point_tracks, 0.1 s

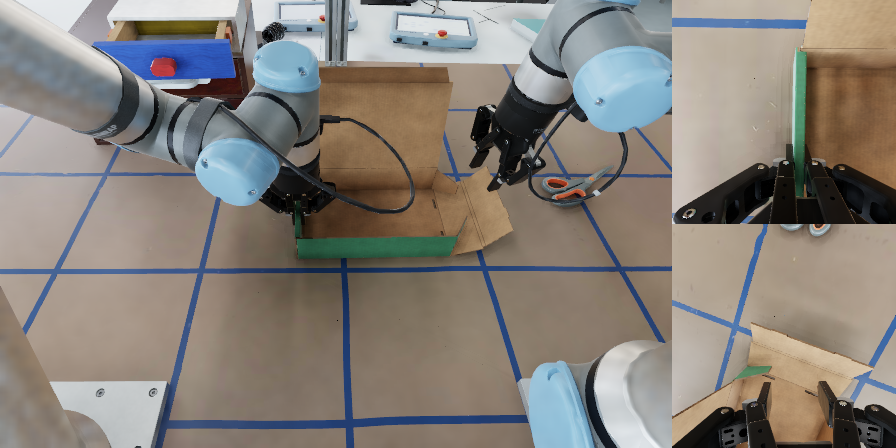R 253 -85 685, -12 57 81, 38 78 -49, 49. L -67 -12 727, -3 54 84, 100 -2 5, 10. Camera 577, 2 -65 -76
0: (520.9, 118.5, 0.588)
1: (474.5, 159.4, 0.702)
2: (497.6, 189.1, 0.668)
10: (295.4, 174.1, 0.626)
11: (307.1, 217.0, 0.728)
12: (290.5, 217.2, 0.726)

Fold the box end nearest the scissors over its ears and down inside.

0: (556.4, 122.6, 0.579)
1: (499.2, 167.1, 0.682)
2: (512.4, 179.0, 0.675)
10: (295.3, 174.0, 0.626)
11: (304.3, 217.0, 0.727)
12: (293.1, 217.1, 0.726)
